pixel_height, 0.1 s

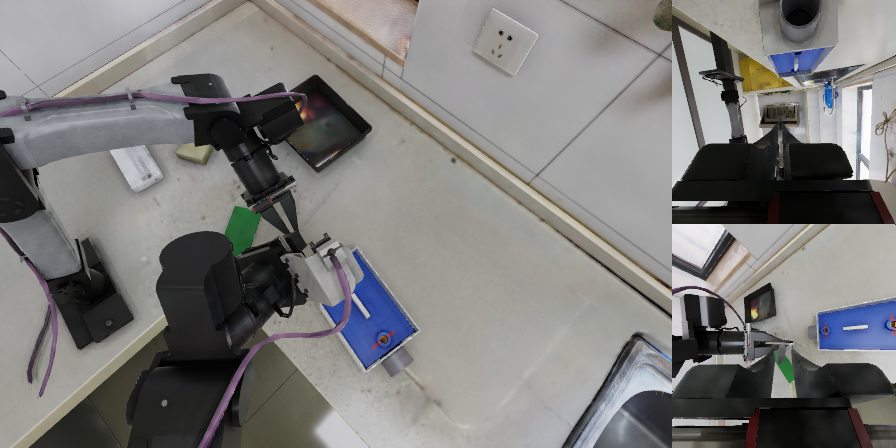R -60 473 163, 48 50 73, 48 55 -69, 26. L -64 534 199, 44 65 -62, 86 -9 50, 5. Camera 725, 0 92 38, 100 0 0

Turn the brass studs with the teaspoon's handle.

R297248236495499500501 L296238192500500500495
